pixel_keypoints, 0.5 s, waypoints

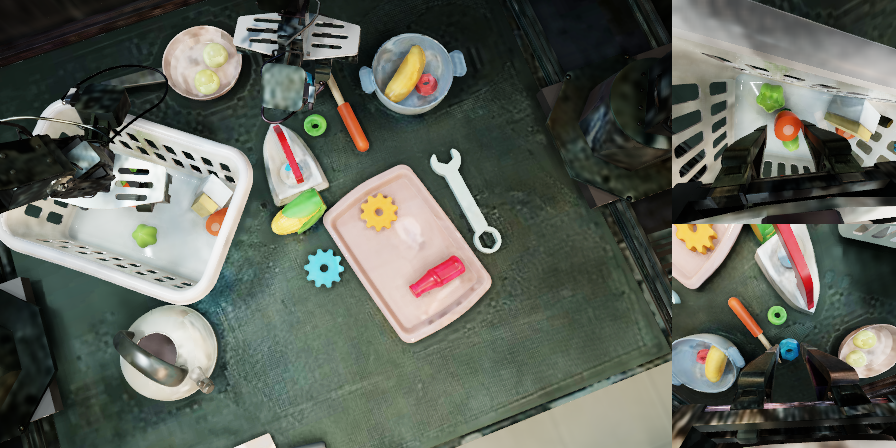R -45 -198 684, 1 36 93, -99 -10 5, 32. L -279 -37 678, 0 6 100, 100 5 -1, 47. Camera 701, 0 -19 -98

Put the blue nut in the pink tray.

R494243453510335461485335459 L209407335299438367239432367
